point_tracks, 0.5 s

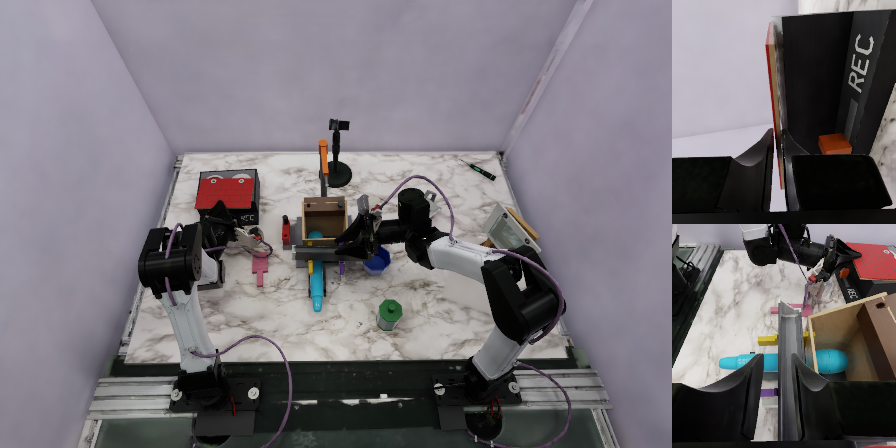R 9 49 906, -99 10 6, -5 -83 55, 26. L -330 -52 1079, 20 -73 65, -5 65 75, 6. Camera 954, 2 -56 -83
0: (389.0, 239.6, 0.898)
1: (340.2, 252.5, 0.893)
2: (339.2, 236.2, 0.918)
10: (204.7, 237.5, 1.001)
11: (223.2, 209.2, 1.089)
12: (221.6, 203.2, 1.070)

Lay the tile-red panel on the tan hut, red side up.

0: (399.4, 235.3, 0.879)
1: (349.6, 247.4, 0.867)
2: (348.3, 233.1, 0.900)
10: (201.6, 232.8, 0.974)
11: (221.7, 206.7, 1.066)
12: (220.4, 201.4, 1.053)
